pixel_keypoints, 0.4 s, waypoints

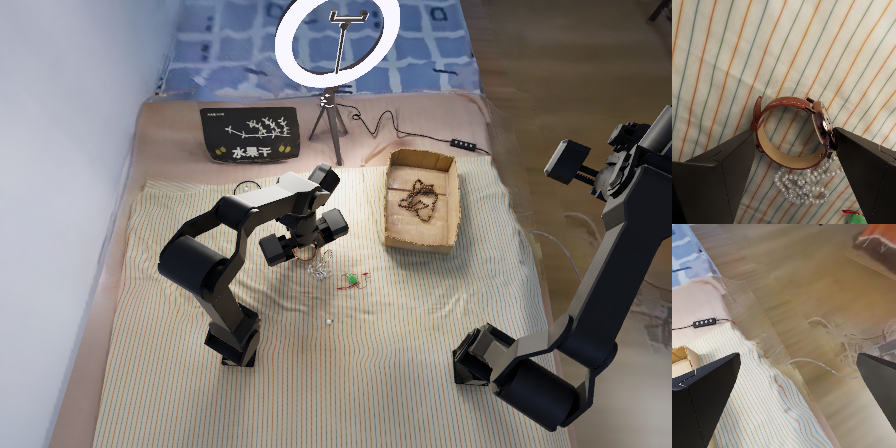R 447 -76 652, 39 -20 90, 84 46 -27, 86. L -68 61 893, -1 47 88, 90 -38 22, 54. Camera 831, 2 -48 -88

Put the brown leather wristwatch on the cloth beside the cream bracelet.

R785444500 L467498484483527485458544487
